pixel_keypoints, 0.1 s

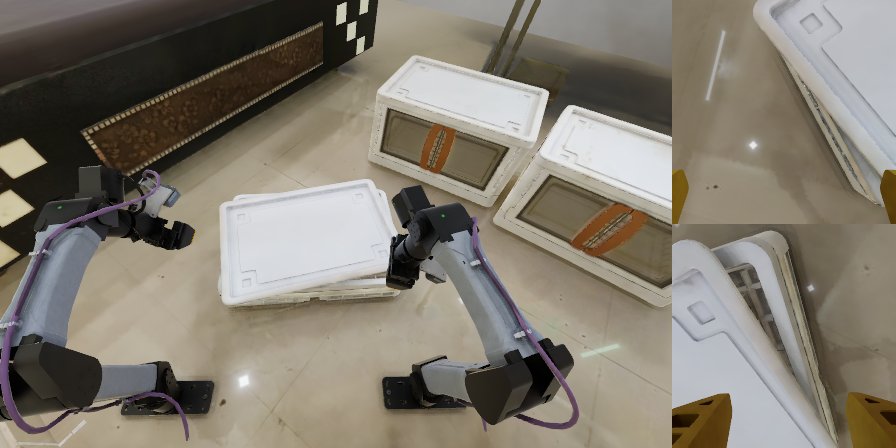R 139 105 695, -16 45 88, -20 86 -48, 54. L -398 9 718, 21 7 97, 93 30 -22, 93. Camera 831, 3 -62 -79

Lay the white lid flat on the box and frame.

R580543487560549491557597481 L295501500358517499320494501
